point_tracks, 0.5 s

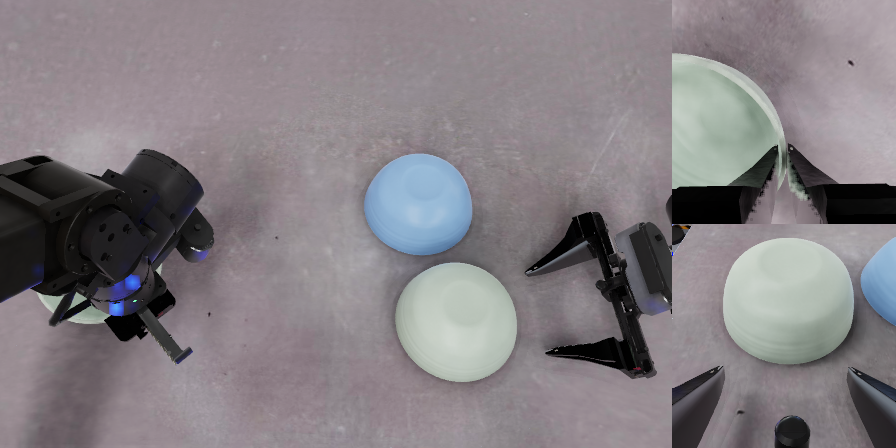R 227 94 605, -79 34 51, -5 -86 50, 88. L -213 86 584, -21 34 91, 66 74 -13, 6. Camera 604, 0 -49 -87
0: (666.4, 277.8, 0.544)
1: (558.1, 359.6, 0.578)
2: (534.3, 265.3, 0.632)
10: (114.8, 276.3, 0.474)
11: (139.5, 315.4, 0.582)
12: (124.5, 296.6, 0.585)

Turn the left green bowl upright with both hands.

0: (666.4, 278.4, 0.543)
1: (554.8, 347.2, 0.584)
2: (537.2, 277.5, 0.625)
10: (113.1, 281.4, 0.476)
11: (149.2, 336.2, 0.581)
12: (111.2, 288.4, 0.590)
